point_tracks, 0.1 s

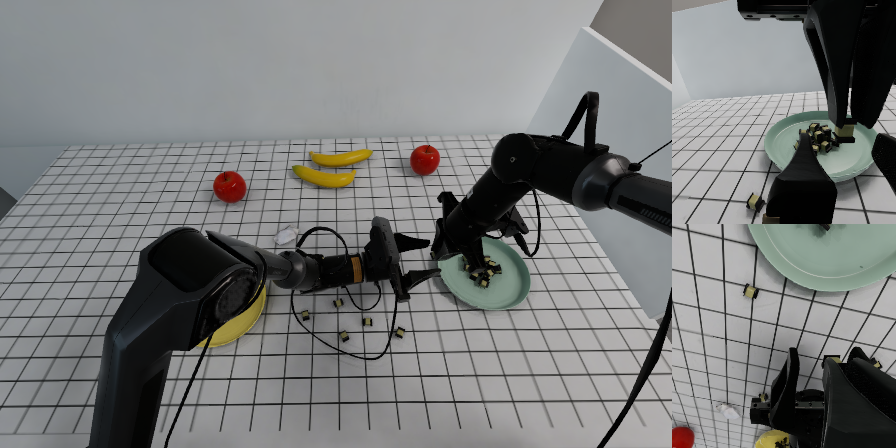R 189 48 548, -19 54 82, 17 84 -51, 12. L 176 64 570, 98 -12 12, 17 84 -51, 52. Camera 583, -3 -63 -78
0: (478.1, 212.5, 0.449)
1: (437.1, 242.5, 0.556)
2: (443.3, 258.3, 0.539)
10: (367.4, 266.6, 0.555)
11: (435.6, 275.5, 0.551)
12: (423.2, 241.1, 0.588)

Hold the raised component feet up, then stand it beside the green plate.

0: (477.8, 212.3, 0.449)
1: (437.7, 245.1, 0.553)
2: (442.8, 254.7, 0.543)
10: (367.3, 266.6, 0.555)
11: (435.6, 275.6, 0.551)
12: (423.2, 241.0, 0.588)
